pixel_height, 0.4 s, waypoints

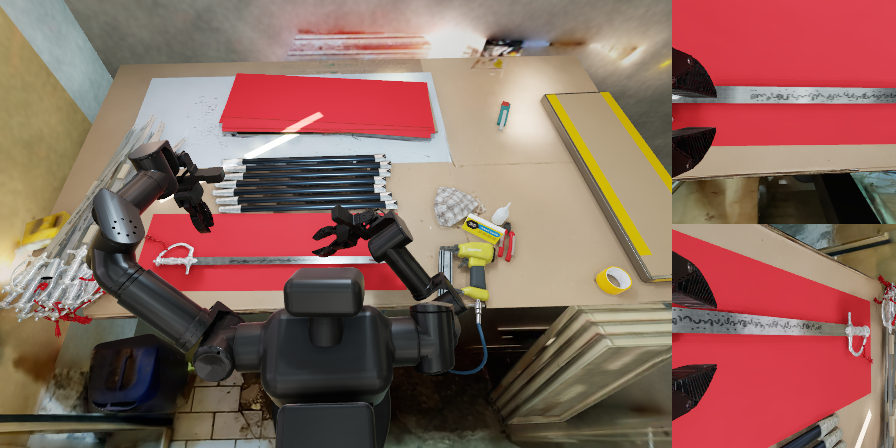R -67 1078 573, -79 61 -1, -1 1 100, 50. L -417 968 583, 19 93 -32, 0 -33 -94, 27. Camera 1169, 0 85 52, 100 0 0

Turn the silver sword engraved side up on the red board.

R320231136502500500501 L207227201500500500501
